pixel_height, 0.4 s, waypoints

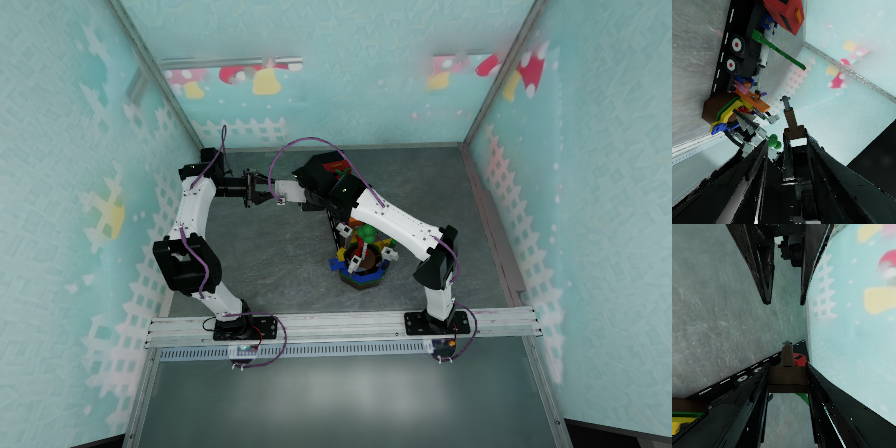R -105 673 484, -44 67 60, 4 -65 76, 35. L -188 686 496, 92 33 19, 16 -80 58, 39. Camera 953, -1 88 48, 100 1 0

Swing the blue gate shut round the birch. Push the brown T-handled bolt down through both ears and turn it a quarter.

R310204285465488483465 L275192260536514507501
